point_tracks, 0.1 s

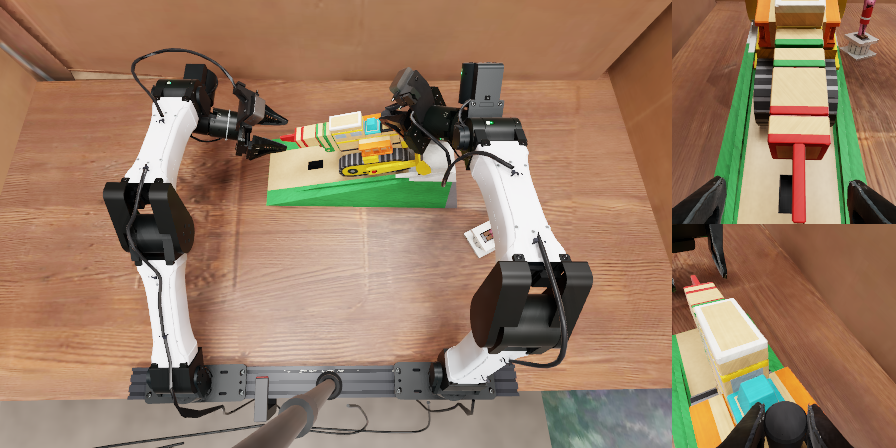R 98 -204 713, -70 -31 64, 50 -86 14, 18. L -114 -188 791, 95 11 30, -1 94 -34, 57. Camera 850, 0 -33 -95
0: (444.5, 124.8, 0.636)
1: (383.3, 124.3, 0.710)
2: (392.9, 108.0, 0.715)
10: (222.5, 123.6, 0.756)
11: (280.8, 150.6, 0.778)
12: (282.8, 119.0, 0.804)

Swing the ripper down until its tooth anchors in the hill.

0: (444.4, 125.0, 0.636)
1: (385.5, 120.6, 0.711)
2: (390.5, 112.0, 0.714)
10: (231.0, 122.3, 0.744)
11: (289.8, 149.8, 0.765)
12: (292.2, 118.1, 0.790)
